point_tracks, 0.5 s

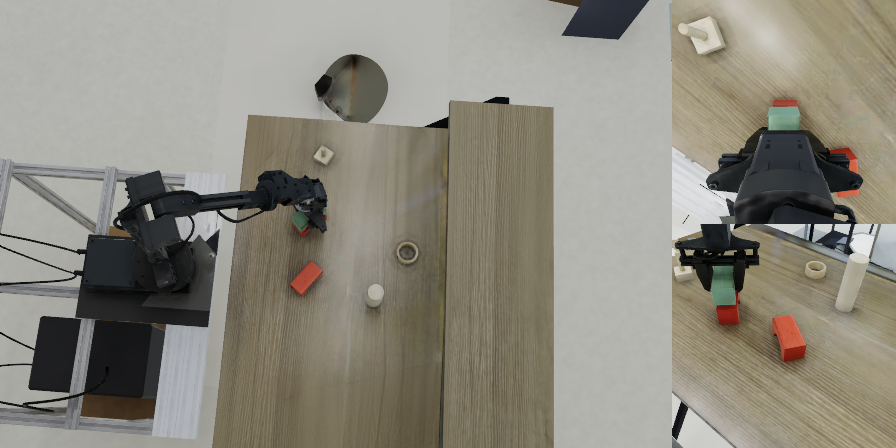R -51 -17 1305, 1 23 97, 62 76 -18, 30. Camera 1323, 0 -24 -97
0: (305.0, 197.1, 1.189)
1: (299.8, 204.4, 1.310)
2: (316.4, 224.9, 1.301)

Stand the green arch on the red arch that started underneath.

0: (306.4, 198.8, 1.196)
1: (298.4, 203.2, 1.318)
2: (319.6, 229.4, 1.307)
